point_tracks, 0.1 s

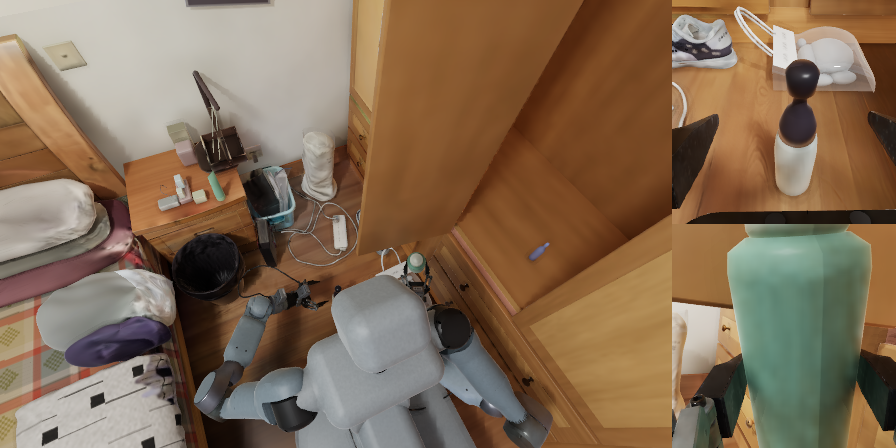R 292 133 1237, 8 -94 33, 97 0 -23, 64. L -52 290 1471, 83 -12 55, 43 77 -47, 94. Camera 1632, 0 -52 -86
0: (416.3, 293.9, 1.198)
1: (404.7, 260.3, 1.246)
2: (428.4, 260.9, 1.227)
10: (299.4, 297.8, 1.404)
11: (329.5, 302.9, 1.443)
12: (318.7, 280.0, 1.498)

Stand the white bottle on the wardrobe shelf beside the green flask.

0: (421.3, 290.5, 1.187)
1: (417.7, 256.3, 1.225)
2: (430.0, 257.4, 1.214)
10: (300.4, 300.4, 1.416)
11: (330.1, 305.5, 1.456)
12: (319.1, 282.8, 1.511)
